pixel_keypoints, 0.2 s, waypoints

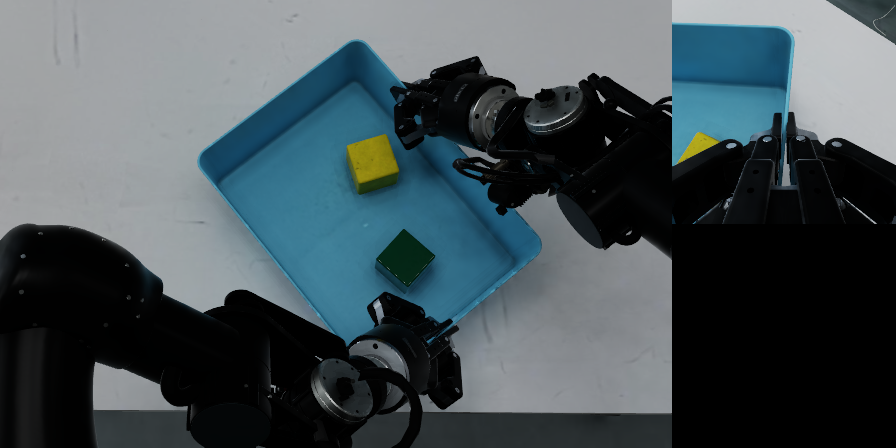R 77 -150 1001, -50 -26 82, 71 -66 22, 6. L 116 114 933, 51 -14 85, -58 -79 21, 6. Camera 1056, 0 -25 -97

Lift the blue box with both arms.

R626328511555314510566297508 L560704510602646509614668511
